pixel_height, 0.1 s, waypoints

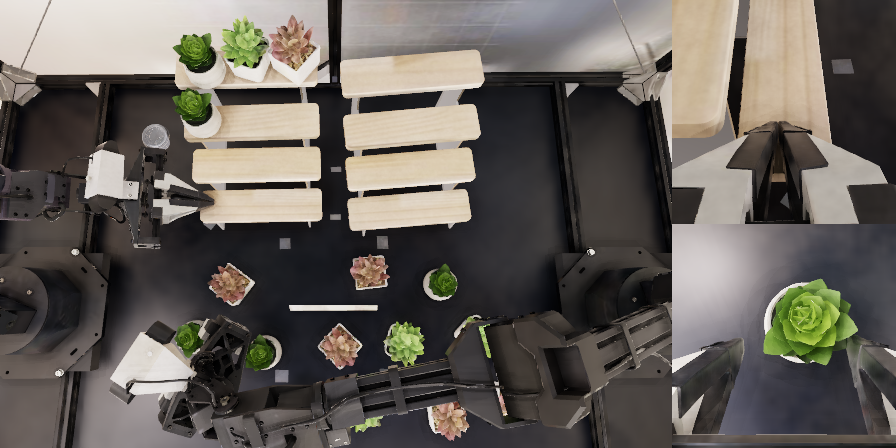R -213 651 -53, -50 82 28, 49 0 87, 57. L -209 647 175, 92 38 3, 3 1 -100, 0. Camera 713, 0 98 21, 100 0 0

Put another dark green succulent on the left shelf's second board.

R195344061501501500501 L206206058497500502500
